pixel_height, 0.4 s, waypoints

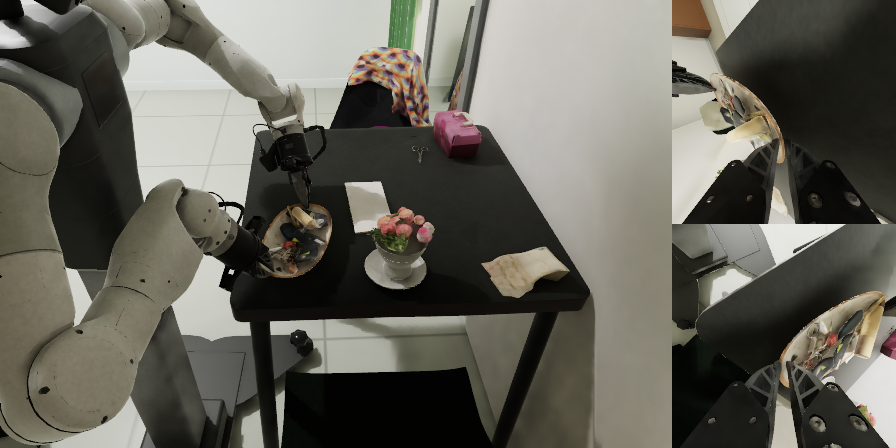R -123 669 664, 44 85 30, 38 -48 79, 9. L -63 669 893, 25 69 -68, 15 66 73, 7. Camera 721, 0 63 77, 100 -1 0

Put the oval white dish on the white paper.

R333237057500478497491 L341175058499478497493
